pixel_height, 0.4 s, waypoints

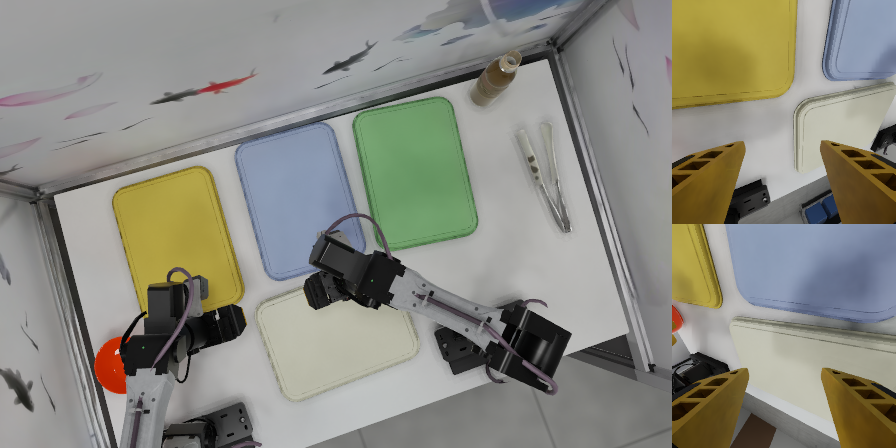R -7 1121 -42, -37 91 -17, 86 40 30, 72. L -227 1123 -111, 33 94 10, 90 -35 28, 74. Camera 1212, 0 100 7, 100 0 0

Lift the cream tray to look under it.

R387307073505499495501 L262353070499492501499
